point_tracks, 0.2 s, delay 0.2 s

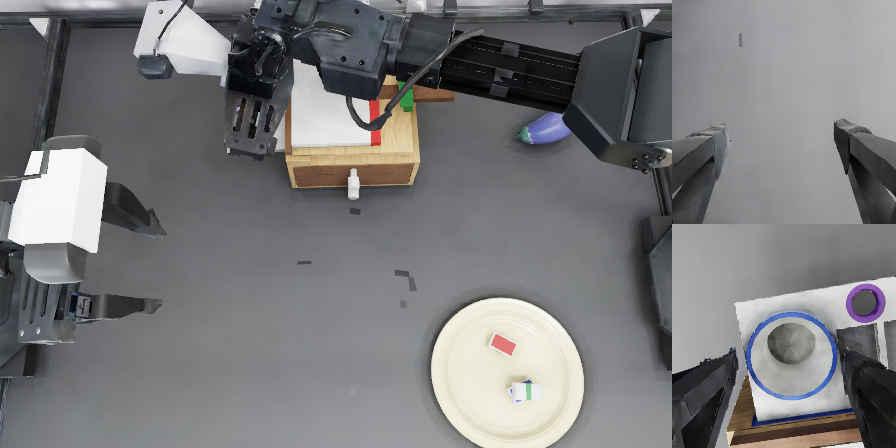R -97 -119 644, -25 24 94, 15 -95 28, 58. L -166 37 486, 59 24 77, 2 95 -30, 59. Camera 679, -1 -30 -95
0: (267.9, 73.7, 0.531)
1: (247.8, 153.8, 0.633)
2: (260.5, 95.5, 0.655)
10: (11.0, 236.7, 0.393)
11: (147.6, 309.5, 0.474)
12: (155.2, 224.0, 0.498)

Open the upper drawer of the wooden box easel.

0: (263.5, 62.3, 0.512)
1: (242.1, 146.5, 0.613)
2: (255.5, 86.7, 0.635)
10: (11.0, 236.9, 0.393)
11: (147.5, 309.9, 0.474)
12: (155.2, 224.2, 0.498)
